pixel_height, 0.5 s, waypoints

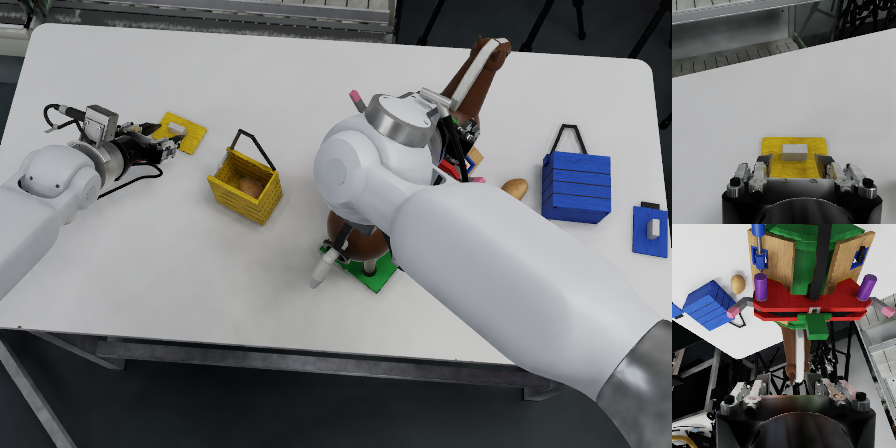R 148 717 414, 40 70 59, -81 -4 59, 39. L -296 1048 567, 30 71 64, 91 0 -42, 48. Camera 1081, 0 94 35, 100 0 0

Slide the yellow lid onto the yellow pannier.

R456113364500500500501 L176130019500500500499
